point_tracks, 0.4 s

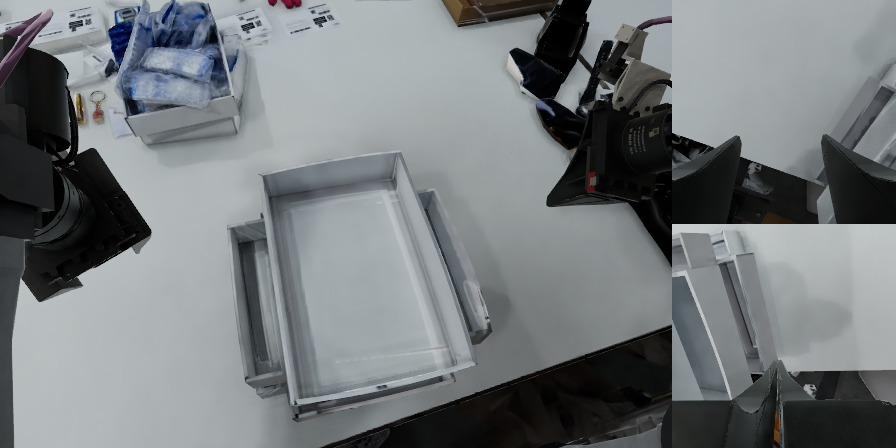R 265 -36 517, -36 7 93, 93 15 34, 0. L -249 37 457, -32 14 94, 77 -53 35, 61. Camera 703, 0 -48 -88
0: (663.0, 177.7, 0.405)
1: (550.4, 192.9, 0.513)
2: (562.9, 195.8, 0.520)
10: (73.7, 249.1, 0.344)
11: (137.1, 238.3, 0.471)
12: (63.7, 280.6, 0.443)

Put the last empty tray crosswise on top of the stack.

0: (663.0, 177.7, 0.405)
1: (550.4, 193.0, 0.513)
2: (562.9, 195.9, 0.520)
10: (61.8, 248.2, 0.333)
11: (128.1, 230.4, 0.459)
12: (55.6, 276.9, 0.433)
